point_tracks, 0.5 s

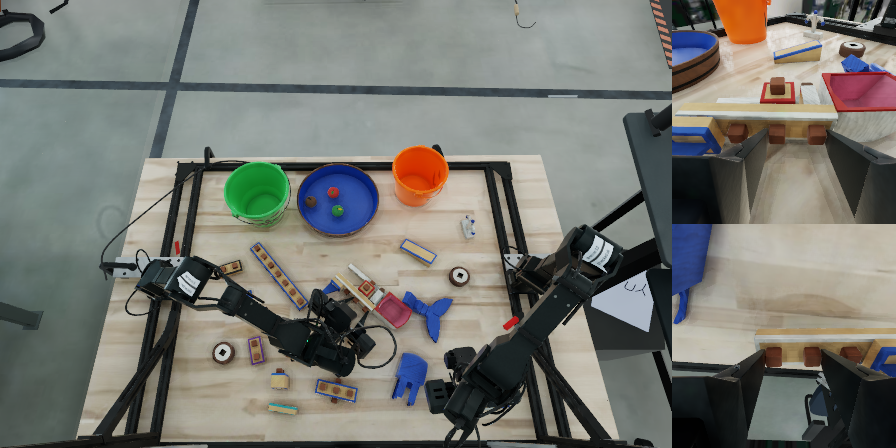R 284 395 873, 4 64 77, 99 -10 3, 45. L 55 209 991, 63 -41 66, 72 63 -29, 45. Camera 1021, -2 -43 -90
0: (477.5, 385.3, 0.781)
1: (450.4, 405.1, 0.872)
2: (479.4, 401.6, 0.874)
10: (327.3, 336.2, 0.912)
11: (367.6, 316.7, 0.982)
12: (348.5, 298.6, 1.001)

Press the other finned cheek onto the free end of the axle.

0: (475.3, 385.2, 0.783)
1: (458.2, 407.3, 0.871)
2: (476.8, 396.4, 0.880)
10: (327.2, 336.3, 0.912)
11: (365.1, 314.4, 0.984)
12: (350.8, 300.8, 0.998)
